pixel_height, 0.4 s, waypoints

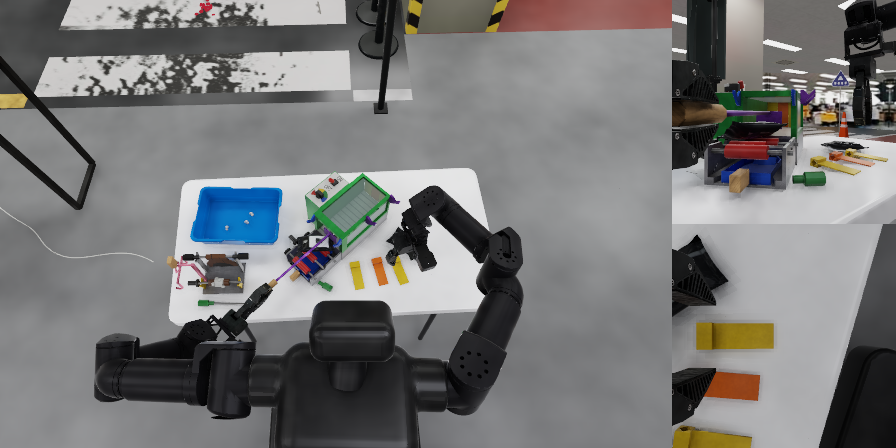R 220 1278 544, 1 100 0, -95 1 -32, 61. L -239 1255 428, 65 -1 76, 0 100 1, 20. Camera 1377, -1 88 47, 100 1 0

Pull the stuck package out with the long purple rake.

R402259098500500500499 L263294118499500500487
